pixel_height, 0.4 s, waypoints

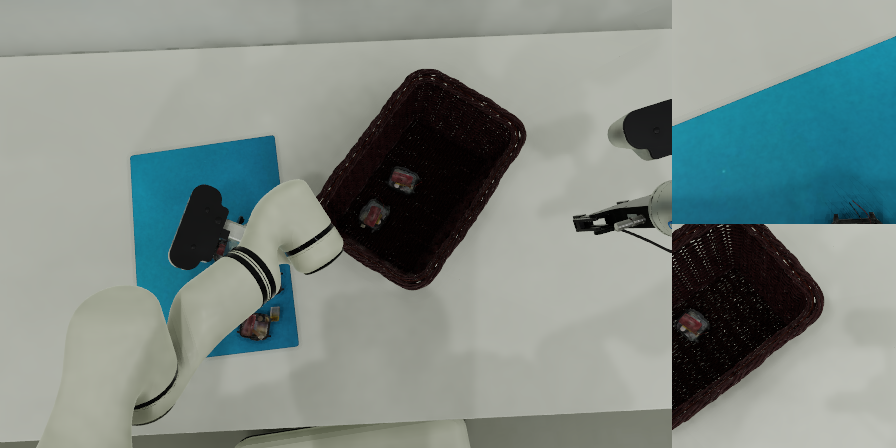R 323 717 207, -8 97 25, 95 0 31, 51. L -160 892 202, -41 90 13, 31 0 95, 37. Camera 912, 0 96 26, 100 0 0

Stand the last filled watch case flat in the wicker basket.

R605215195500500500499 L230249035500501499490
